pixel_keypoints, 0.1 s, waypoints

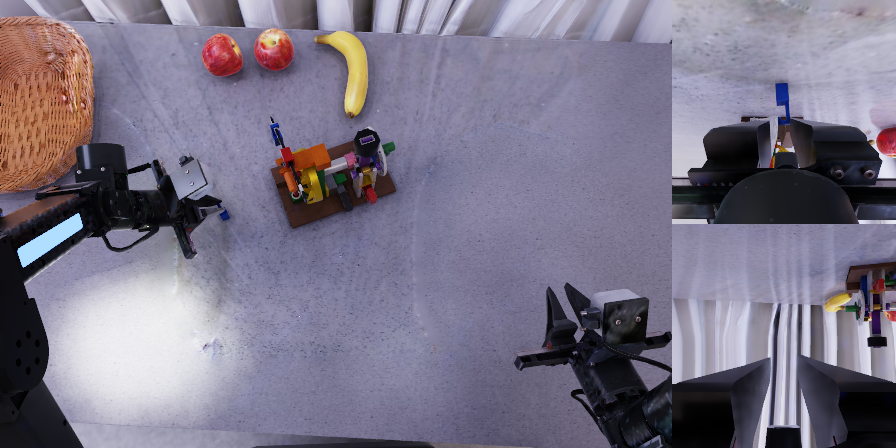R 280 89 580, -12 -71 69, -99 13 -4, 21. L -201 -28 773, 64 -6 76, -42 -86 29, 13. Camera 766, 0 -34 -94

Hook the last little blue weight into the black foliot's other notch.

R771734497728596499700605498 L311480482378466483383482487
